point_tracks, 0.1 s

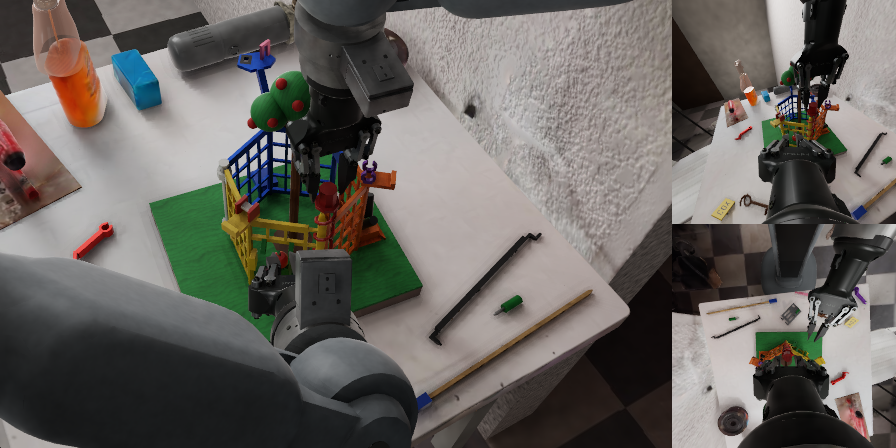R -9 -35 760, -7 57 82, -91 29 -28, 31. L -58 36 752, -21 -32 92, 98 -3 21, 17. Camera 845, 8 -58 -81
0: (335.3, 115.7, 0.662)
1: (348.7, 185.7, 0.768)
2: (306.0, 198.5, 0.753)
10: (300.1, 303.4, 0.641)
11: (299.3, 256.0, 0.756)
12: (265.6, 257.3, 0.748)

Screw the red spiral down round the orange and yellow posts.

0: (335.4, 115.4, 0.660)
1: (338.7, 189.3, 0.762)
2: (316.1, 196.0, 0.754)
10: (299.9, 303.5, 0.641)
11: (299.3, 256.0, 0.756)
12: (265.3, 257.3, 0.748)
